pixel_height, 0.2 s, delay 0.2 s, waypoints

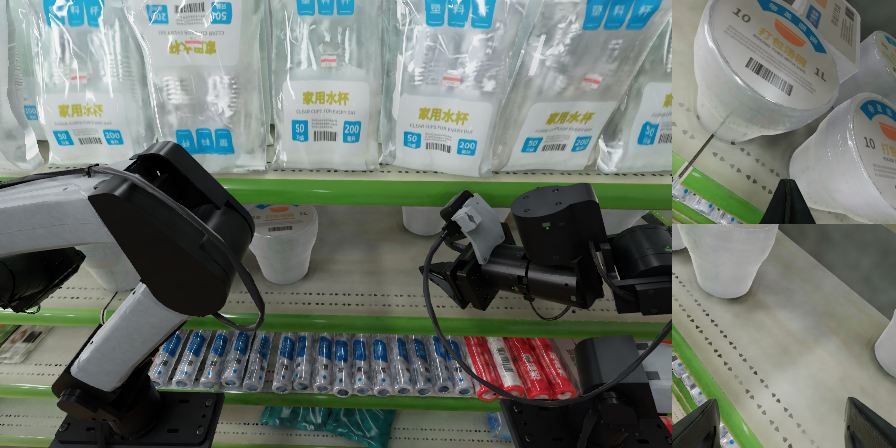R 153 340 403, -55 43 71, 67 -29 69, 62. L -389 346 411, -5 48 87, 76 -55 34, 0. Camera 512, 0 57 82, 100 0 0

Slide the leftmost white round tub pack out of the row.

R384261160512485488501 L050257150516503483500
